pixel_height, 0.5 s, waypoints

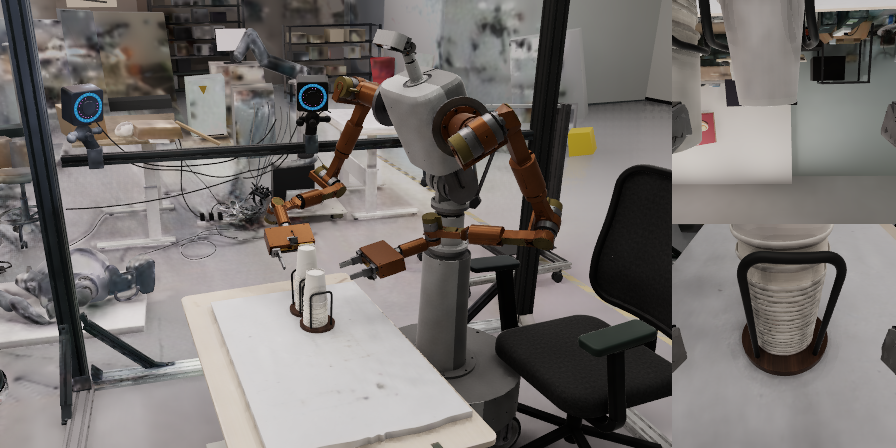R -126 835 1913, 29 46 -84, -95 1 -32, 84. L 38 779 1734, -93 21 -32, 32 -2 -95, 84. Camera 976, 0 34 94, 100 0 0

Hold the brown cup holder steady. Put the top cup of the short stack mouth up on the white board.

R298273118492498498500 L339273187497499518500
